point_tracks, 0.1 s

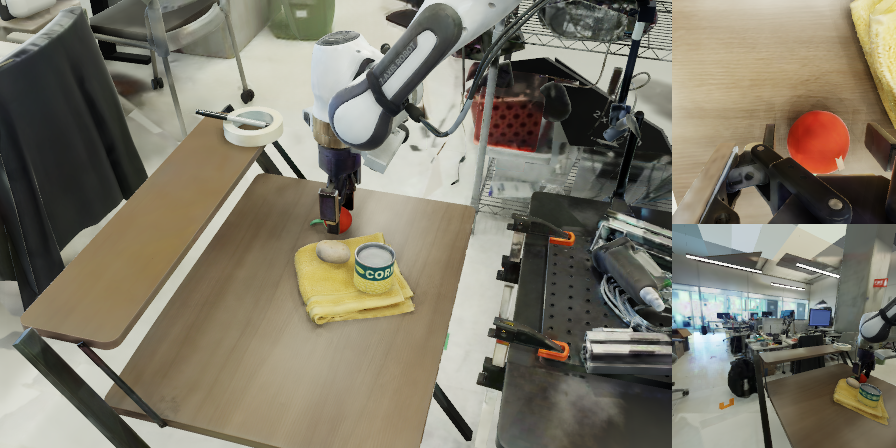R 9 -8 1339, 2 82 57, -32 55 -77, 77. Camera 812, 0 -81 -59
0: (340.0, 162.2, 1.271)
1: (349.4, 205.4, 1.377)
2: (332.3, 234.5, 1.302)

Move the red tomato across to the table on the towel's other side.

0: (339.4, 162.3, 1.272)
1: (344.4, 210.5, 1.364)
2: (334.4, 227.7, 1.321)
